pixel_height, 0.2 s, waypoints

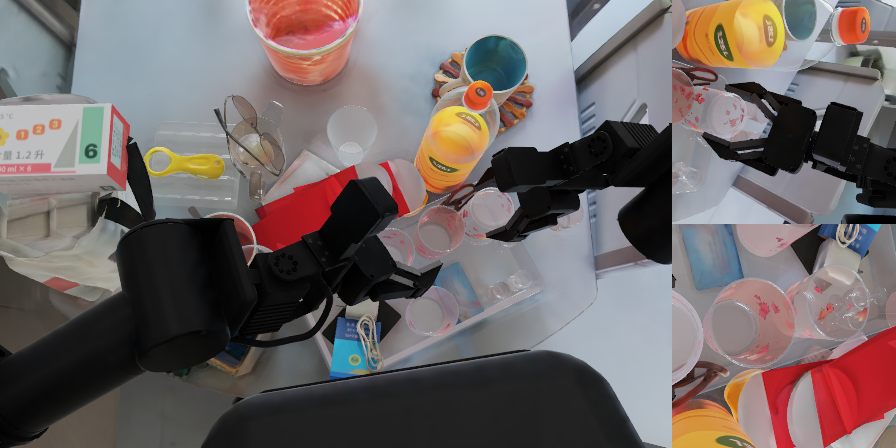R 217 794 210, -49 86 -10, -18 1 98, 61. L 90 674 146, 73 56 38, 55 -15 -82, 87. Camera 898, 0 97 23, 100 0 0

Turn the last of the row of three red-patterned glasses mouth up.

R494207121500501501487 L409238228499498496501
